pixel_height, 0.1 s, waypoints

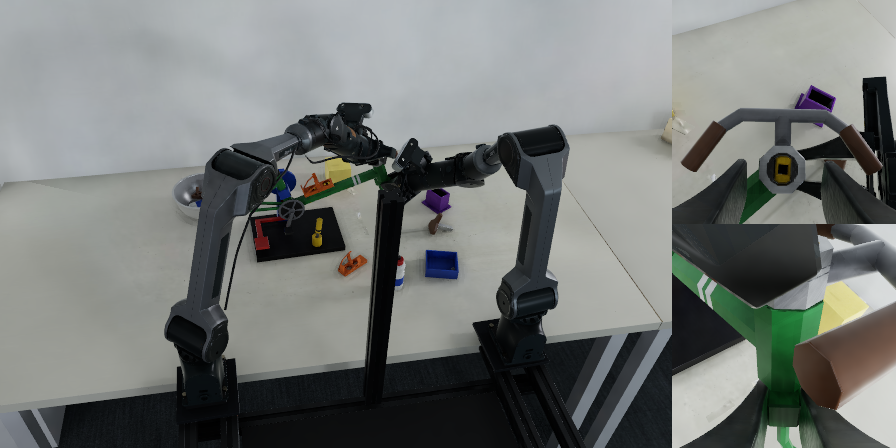R 136 864 1132, -67 54 51, 47 -22 86, 16. L 96 788 1124, 50 68 54, 84 -24 -48, 41. Camera 1000, 1 66 75, 100 -2 0

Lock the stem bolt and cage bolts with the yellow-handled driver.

R389182137500500500485 L366153228494492501501
